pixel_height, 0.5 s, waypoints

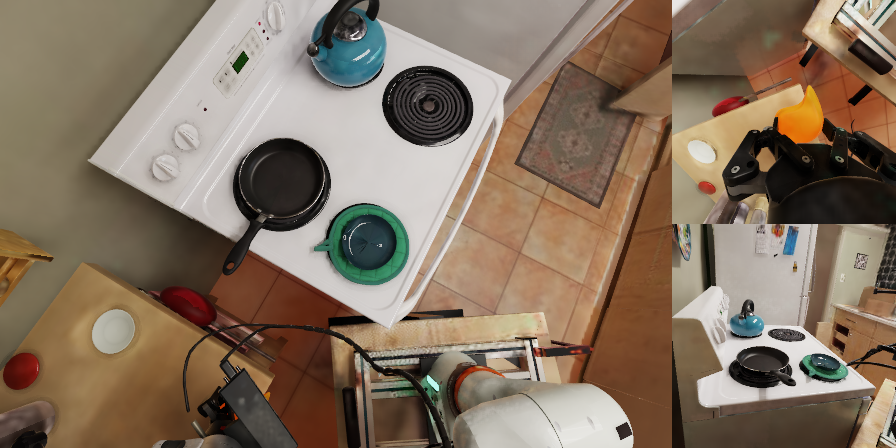R -181 674 -218, -9 99 10, 60 13 -79, 75. Camera 749, 1 97 22, 100 -1 0

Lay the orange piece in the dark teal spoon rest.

R308322074501546499488
